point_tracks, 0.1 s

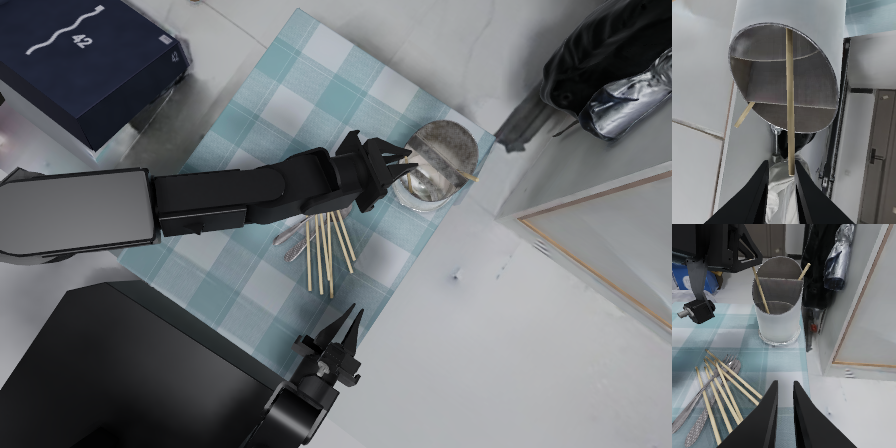R 27 132 742, 52 -76 39, 84 54 -7, 11. L 105 -93 740, 86 -24 46, -38 -89 25, 19. Camera 936, 0 -9 -100
0: (310.5, 384.9, 0.696)
1: (345.7, 307.6, 0.743)
2: (363.2, 319.2, 0.741)
10: (337.6, 177.1, 0.685)
11: (401.6, 150.0, 0.745)
12: (412.6, 172.7, 0.735)

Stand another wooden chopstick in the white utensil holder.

0: (310.4, 385.0, 0.696)
1: (345.7, 307.7, 0.743)
2: (363.1, 319.2, 0.741)
10: (332.5, 178.2, 0.682)
11: (396.4, 150.2, 0.743)
12: (408.3, 172.6, 0.732)
